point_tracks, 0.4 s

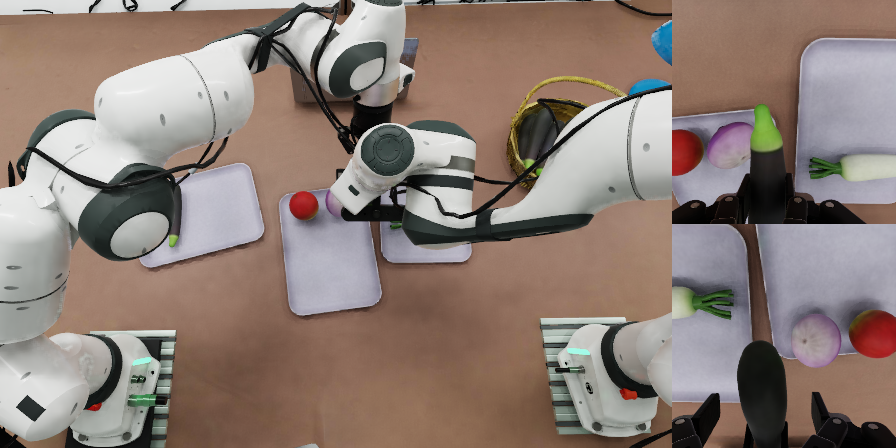R 71 -92 933, 0 2 100, -100 3 0, 78. L 71 -138 959, 0 59 81, 100 -1 0, 30. Camera 1025, 0 -32 -95
0: (374.7, 172.8, 0.813)
1: (392.6, 180.0, 0.933)
2: (346.5, 181.4, 0.933)
10: (372.0, 117.4, 0.862)
11: (380.1, 160.6, 0.959)
12: (357.0, 160.9, 0.959)

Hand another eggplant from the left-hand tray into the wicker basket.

0: (373.7, 172.1, 0.822)
1: (391.5, 178.9, 0.942)
2: (345.5, 180.5, 0.941)
10: (372.0, 117.3, 0.862)
11: (373.3, 160.7, 0.959)
12: (363.9, 160.8, 0.959)
